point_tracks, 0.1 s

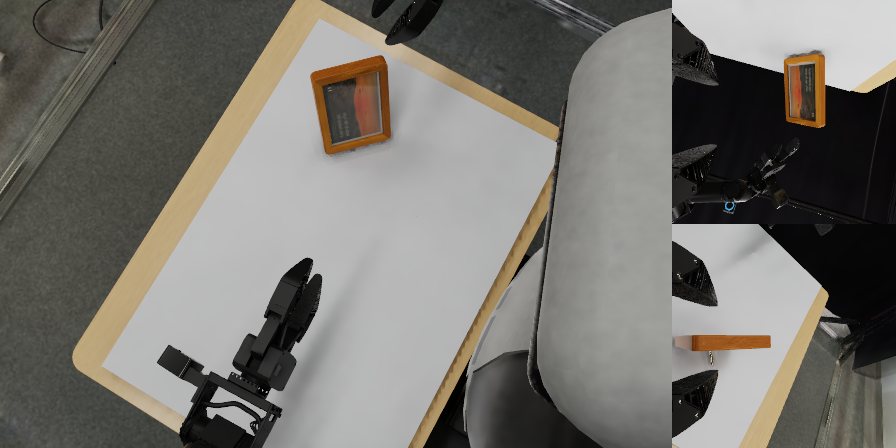R 68 -288 877, -58 60 56, -24 -78 58, 64. L -32 65 825, 44 -85 30, -16 -41 -90, 60. Camera 1025, 0 -19 -98
0: (437.4, -41.6, 0.810)
1: (390.8, 44.8, 0.852)
2: (374.3, 11.1, 0.901)
10: (272.3, 350.3, 0.788)
11: (307.1, 260.8, 0.788)
12: (318.5, 280.3, 0.861)

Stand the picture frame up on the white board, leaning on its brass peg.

done
